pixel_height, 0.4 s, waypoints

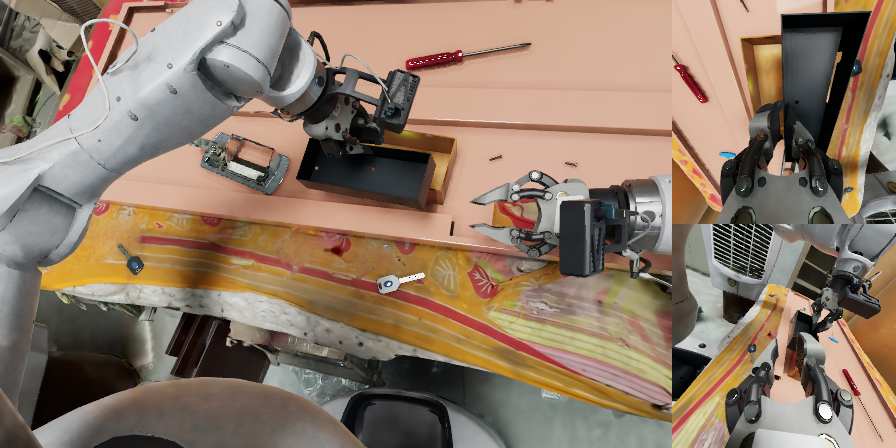R 17 523 197, -99 -1 11, 10 -42 90, 24. L -125 569 337, 31 95 -4, -33 7 -94, 3. Camera 732, -27 90 35, 96 29 0

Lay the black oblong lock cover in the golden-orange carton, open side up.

R478215207500501499499 L369142162501498511497
